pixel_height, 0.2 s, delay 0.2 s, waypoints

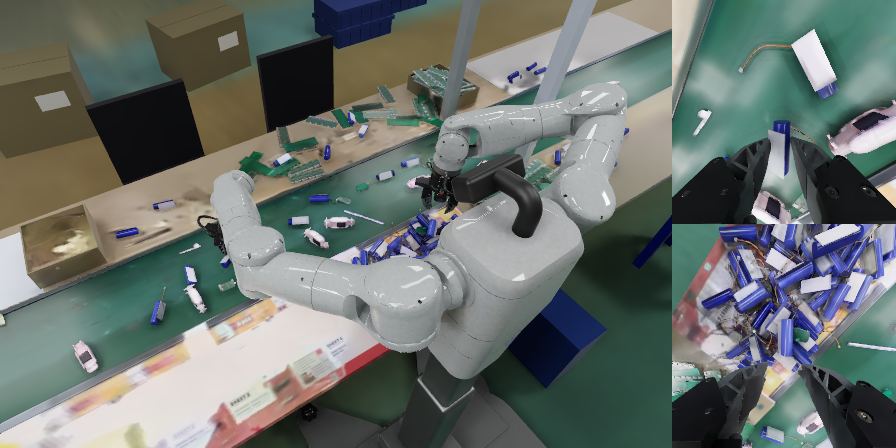R 292 931 894, 1 100 1, -95 0 31, 44. L -306 1017 780, -19 98 -2, 93 17 -32, 22. Camera 1050, 0 75 66, 100 0 0

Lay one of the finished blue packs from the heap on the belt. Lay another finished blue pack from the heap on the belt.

R438207118500500500501 L231258023500500500478
